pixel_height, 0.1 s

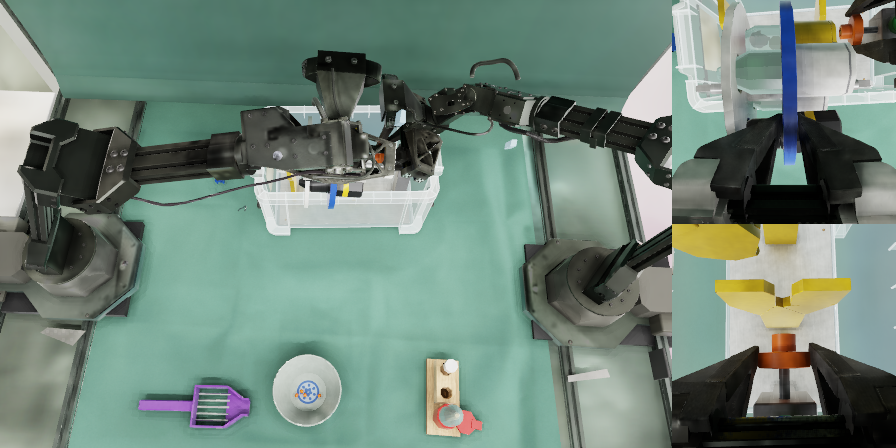R 92 783 473, -60 80 -1, -3 -1 100, 38. L 7 635 376, -1 89 46, 100 3 -3, 9. Camera 924, 1 92 40, 100 -1 0

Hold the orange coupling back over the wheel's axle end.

R385158137499500498462 L326127298521494497491
